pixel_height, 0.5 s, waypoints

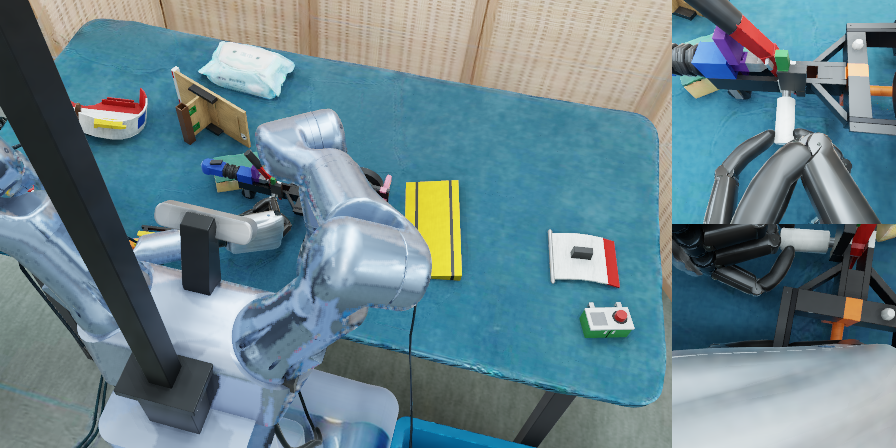R -27 1011 762, -50 86 8, 12 -2 99, 4, tips -3 101 103, -23 107 135, -25 80 84, -39 82 69, -57 80 62. L -119 1016 779, 5 70 71, 98 10 -17, 15, tips 23 95 109, 55 109 137, 46 80 85, 53 84 62, 67 80 48. Camera 1058, 1 80 59, 100 -1 0

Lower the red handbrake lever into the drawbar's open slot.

R316220044499499500496t500500501i500500500 L267212041499499501516t502499503i501504502
